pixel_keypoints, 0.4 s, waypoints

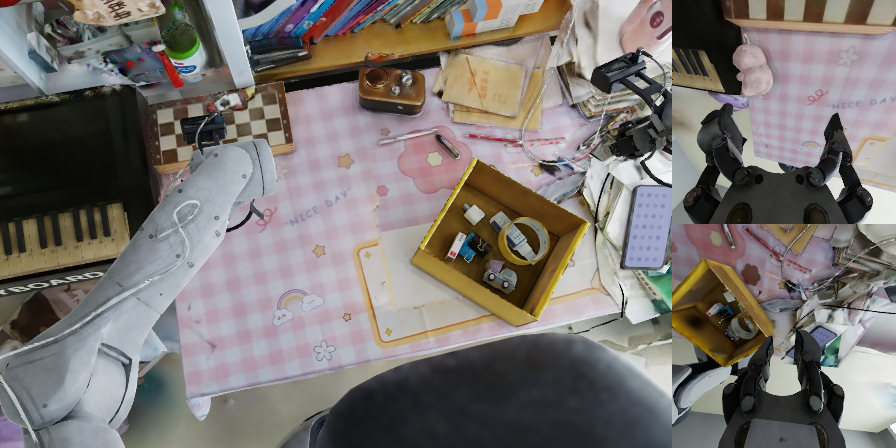R 448 -126 860, -11 5 99, 89 -43 12, 29. L -197 -52 942, -27 6 96, 94 -21 27, 112. Camera 1032, 0 -28 -96

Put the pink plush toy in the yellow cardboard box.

R833358500765393500792372501 L363434531393438530318471517
